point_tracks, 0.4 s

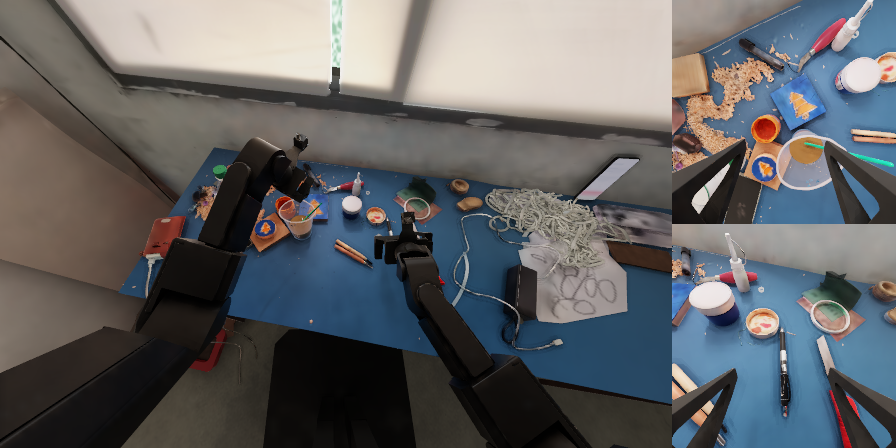R 174 35 607, 1 -38 93, 100 -7 -4, 99. L -117 -101 582, 12 16 98, 85 49 -19, 85. Base. Camera 614, 1 -51 -86
0: (410.1, 258.7, 0.496)
1: (376.0, 237.8, 0.609)
2: (418.2, 235.1, 0.605)
10: (275.4, 168.8, 0.464)
11: (309.0, 195.8, 0.572)
12: (277.5, 178.3, 0.592)
base: (0.000, 0.000, 0.000)

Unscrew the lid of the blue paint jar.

0: (379.5, 265.6, 0.525)
1: (355.7, 230.5, 0.617)
2: (397.8, 232.4, 0.609)
10: (326.7, 153.7, 0.482)
11: (346.4, 193.5, 0.577)
12: (321.0, 170.9, 0.611)
